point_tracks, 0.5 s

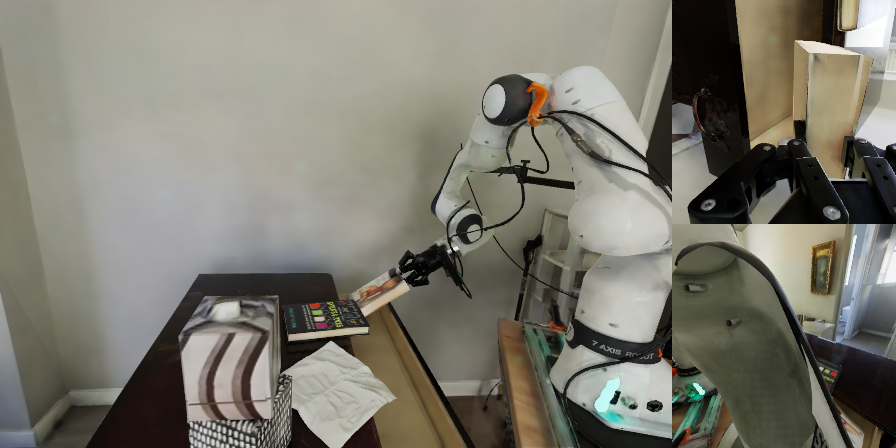R 204 188 1085, -84 53 7, -53 -81 -26, 30. Camera 507, 5 -96 -26
0: (428.3, 261.4, 1.077)
1: (400.8, 286.0, 1.092)
2: (393.6, 274.6, 1.079)

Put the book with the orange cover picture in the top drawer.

0: (413.2, 274.5, 1.090)
1: (387.6, 300.2, 1.110)
2: (378.0, 286.4, 1.094)
